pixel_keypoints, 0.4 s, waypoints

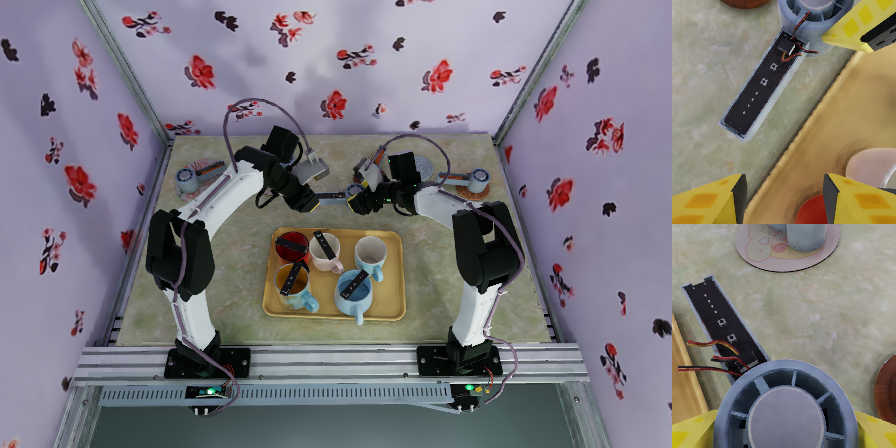R 60 -83 1036, -69 -3 72, 55 -68 49, 59. L -73 -69 965, 44 25 86, 56 68 -48, 40. Camera 960, 1 -51 -86

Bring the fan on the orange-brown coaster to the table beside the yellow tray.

R555438464516440474523427453 L446433469481462475466437475
